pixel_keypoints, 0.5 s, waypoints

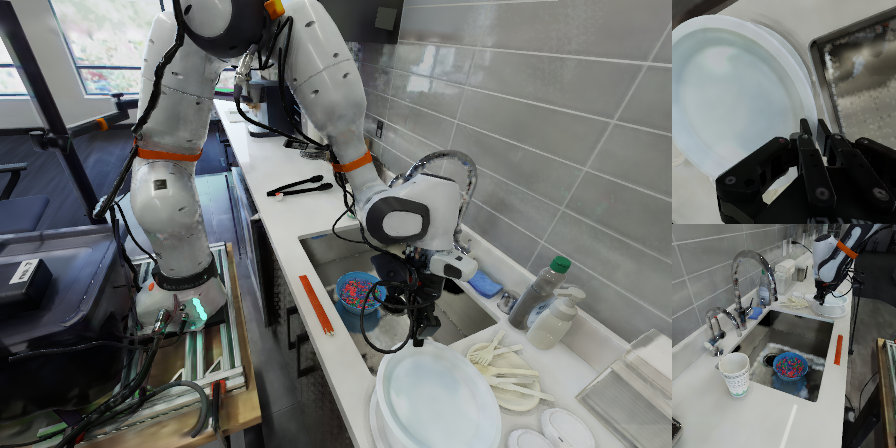R 173 245 608, -4 96 26, -8 -26 96, 13. Camera 801, 6 -83 -56

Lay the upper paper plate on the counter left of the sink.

R582569510580655489577648472
